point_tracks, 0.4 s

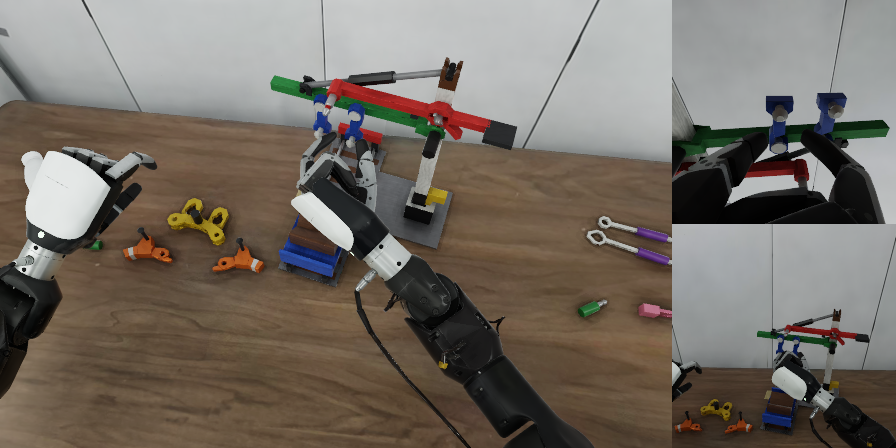R 13 -110 699, 27 -95 18, -96 -25 13, 27, tips -9 131 178, -6 179 172, -12 129 110, -34 125 105, -51 127 109. L -269 -66 729, 44 -21 87, 59 -67 -46, 32, tips 54 129 170, 49 183 164, 41 132 105, 62 128 97, 78 128 96. Camera 759, -1 -47 -88
0: (321.1, 226.5, 0.677)
1: (363.1, 145.5, 0.696)
2: (329.2, 137.3, 0.702)
3: (-0.009, 0.131, 0.178)
4: (-0.006, 0.179, 0.172)
5: (-0.012, 0.129, 0.110)
6: (-0.034, 0.125, 0.105)
7: (-0.051, 0.127, 0.109)
10: (66.0, 190.2, 0.624)
11: (150.8, 163.3, 0.717)
12: (135.1, 189.9, 0.741)
13: (0.054, 0.129, 0.170)
14: (0.049, 0.183, 0.164)
15: (0.041, 0.132, 0.105)
16: (0.062, 0.128, 0.097)
17: (0.078, 0.128, 0.096)

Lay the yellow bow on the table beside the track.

0: (330.8, 243.2, 0.651)
1: (381.7, 166.6, 0.683)
2: (344.0, 153.4, 0.687)
3: (-0.009, 0.132, 0.178)
10: (86.9, 194.2, 0.633)
11: (165.6, 172.7, 0.732)
12: (142.7, 189.5, 0.752)
